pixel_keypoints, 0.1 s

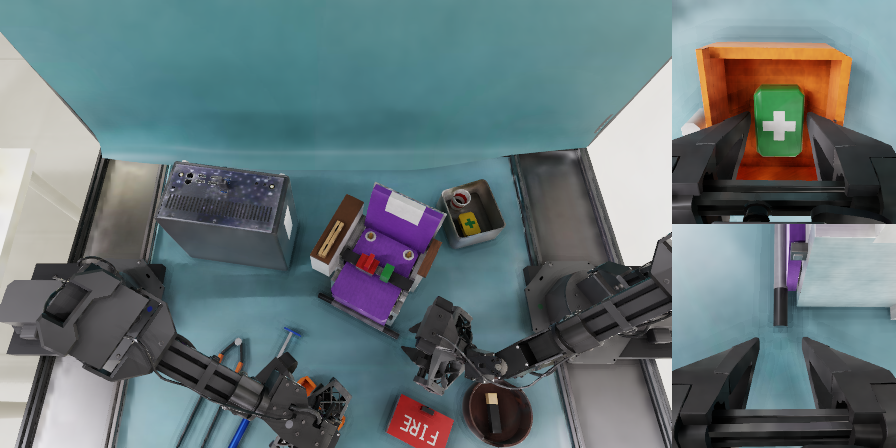R 148 226 793, -56 6 83, 46 -81 37, 32. L -50 355 761, -11 30 95, 71 -64 29, 43. Camera 860, 0 -42 -91

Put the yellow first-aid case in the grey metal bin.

R625691502571689502580657500 L477799496485766496462801498
